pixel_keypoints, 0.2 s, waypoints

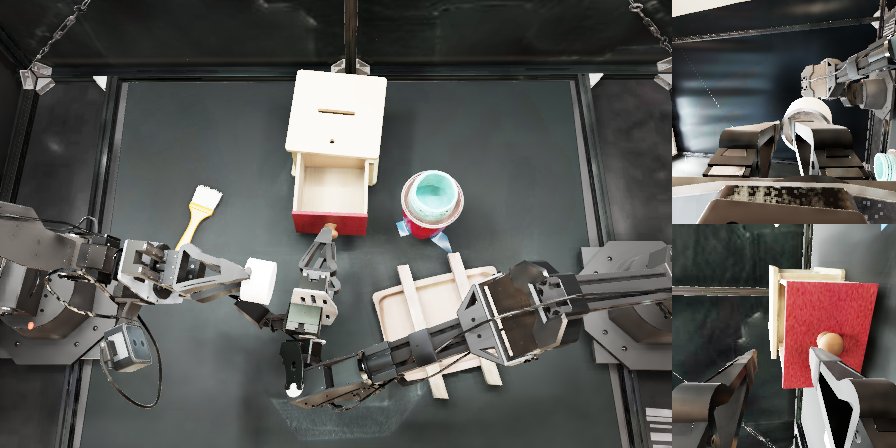R -12 26 896, 12 -90 43, 4 44 90, 41. L -102 57 657, 96 12 -26, 21 30 93, 7. Camera 959, -2 -33 -94

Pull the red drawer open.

R474640491484509487486536492 L310576503401611474393604485
